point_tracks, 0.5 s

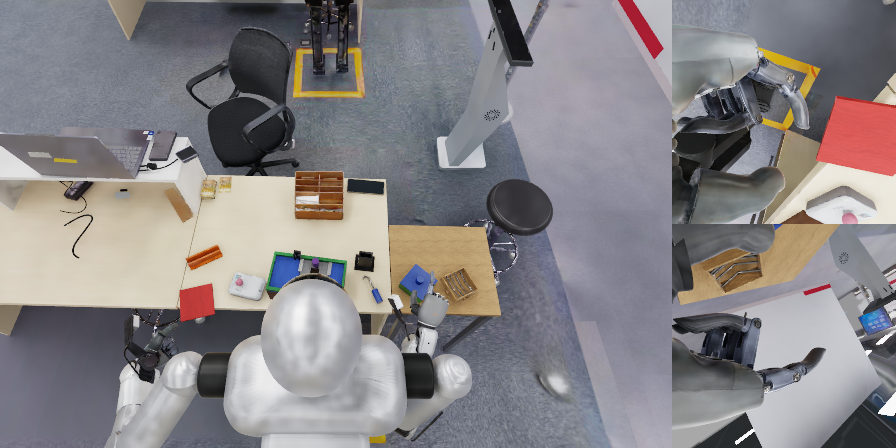R 292 207 1295, 2 -50 87, 44 -77 -46, 97, tips 54 88 122, 46 202 105, 15 109 55, -1 115 59, -24 114 57. L -550 352 1297, 65 -56 52, 40 -34 -85, 42, tips 43 -116 98, 45 -155 129, 17 -105 64, 1 -110 63, -23 -110 63. Camera 1402, 0 -48 -88
0: (429.3, 309.9, 1.191)
1: (413.4, 297.2, 1.322)
2: (432.2, 272.8, 1.269)
3: (0.054, 0.088, 0.122)
4: (0.046, 0.202, 0.105)
5: (0.015, 0.109, 0.055)
6: (-0.001, 0.115, 0.059)
7: (-0.024, 0.114, 0.057)
10: (140.8, 354.2, 1.235)
11: (173.5, 327.2, 1.271)
12: (172.9, 329.1, 1.324)
13: (0.043, -0.116, 0.098)
14: (0.045, -0.155, 0.129)
15: (0.017, -0.105, 0.064)
16: (0.001, -0.110, 0.063)
17: (-0.023, -0.110, 0.063)

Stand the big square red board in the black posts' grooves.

10: (176.0, 355.6, 1.338)
11: (193.6, 322.2, 1.364)
12: (197.4, 325.7, 1.417)
